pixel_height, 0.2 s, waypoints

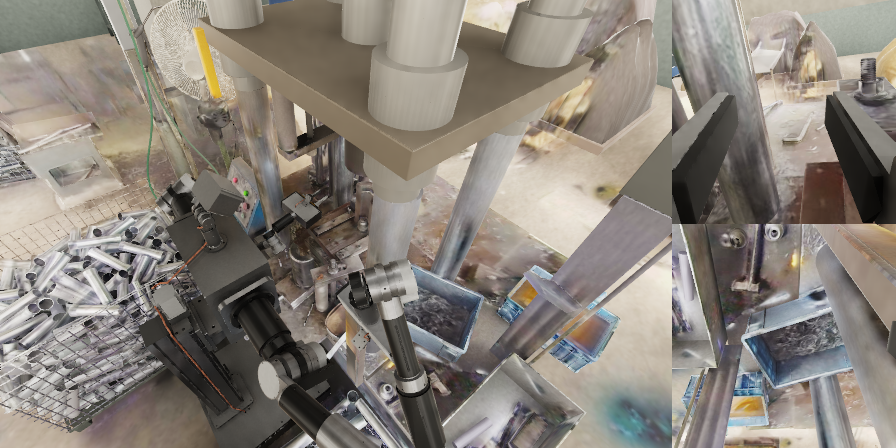R 97 691 311, 22 96 18, -62 -1 79, 82. L -61 926 1041, 67 -1 74, 73 15 -66, 33. Camera 1238, 0 73 69, 100 0 0

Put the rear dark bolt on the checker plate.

R380336547500500500499 L331198295481509512501
